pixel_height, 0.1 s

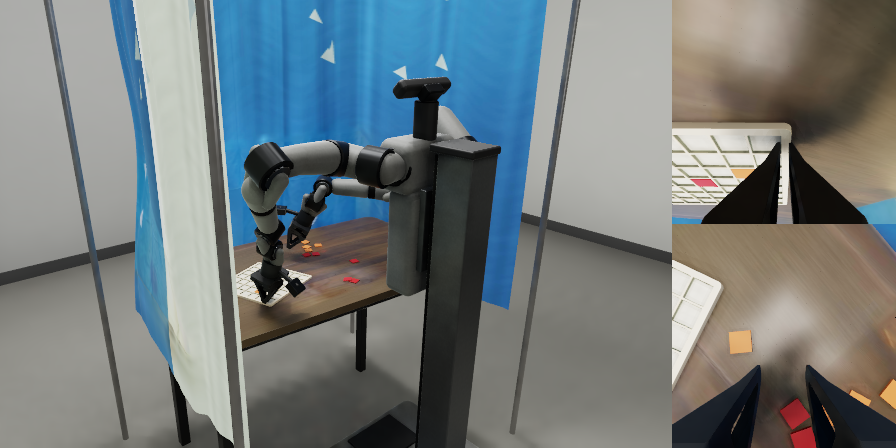R -158 669 1640, -49 87 5, 8 -1 100, 40. L -203 702 1296, -22 97 13, -50 0 -87, 7. Camera 719, 0 34 94, 100 0 0

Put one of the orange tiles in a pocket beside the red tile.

R295242043499519502501 L265299017500500500495
